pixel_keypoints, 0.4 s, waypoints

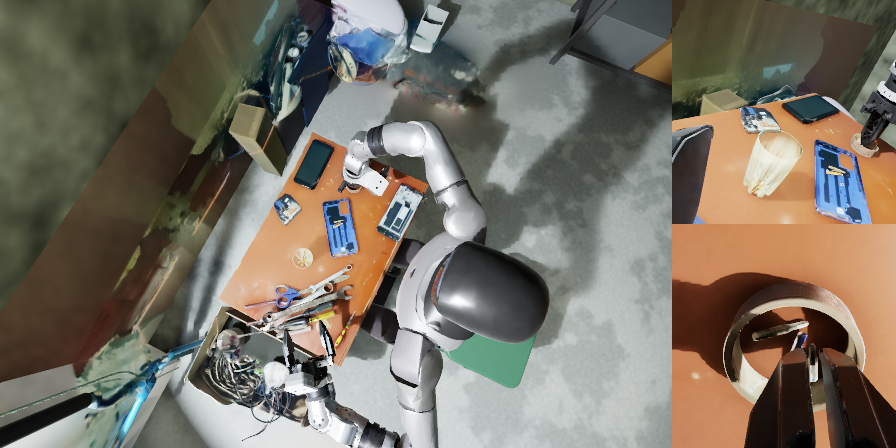R 50 -115 955, 0 20 98, -51 84 -18, 5. L -70 228 710, -25 -95 21, 91 -30 -29, 77. Camera 933, 0 -21 -98

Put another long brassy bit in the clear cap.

R520418500519438499516444500 L481745500489651499447665501
